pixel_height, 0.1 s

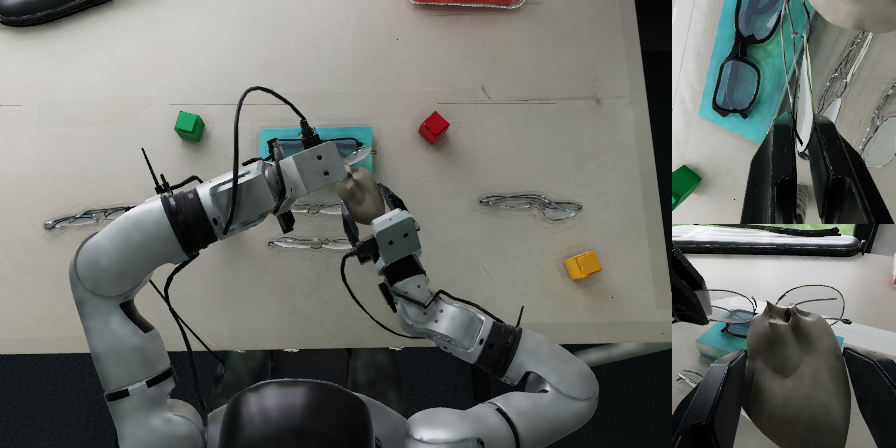R 47 744 173, -42 22 88, 90 0 44, 53. L -45 752 200, 23 92 32, 39 22 -90, 7. Camera 861, 1 98 18, 100 -1 0

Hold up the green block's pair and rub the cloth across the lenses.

R369197117500501500483 L296182108499501500493
